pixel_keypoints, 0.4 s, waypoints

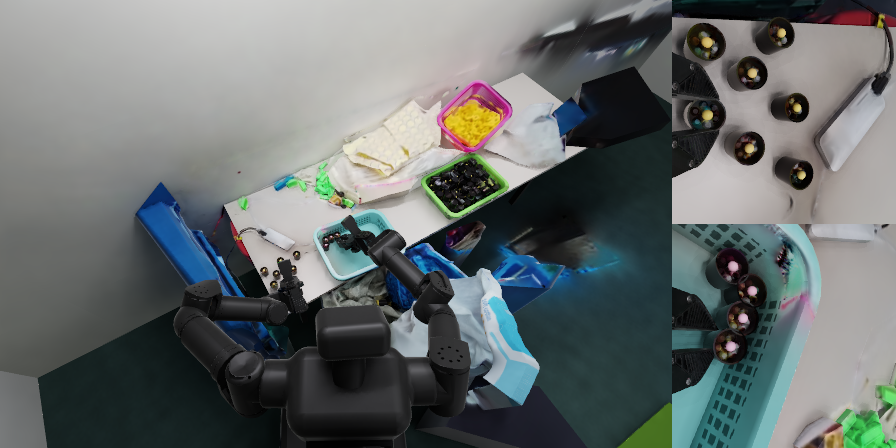R 25 67 1544, -49 -1 87, 68 -63 37, 16. L -193 232 1445, -21 -9 97, 94 -29 18, 27. Camera 1388, 0 -51 -86

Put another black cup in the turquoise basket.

R523526493506528493511520493 L456587465457574467449578469
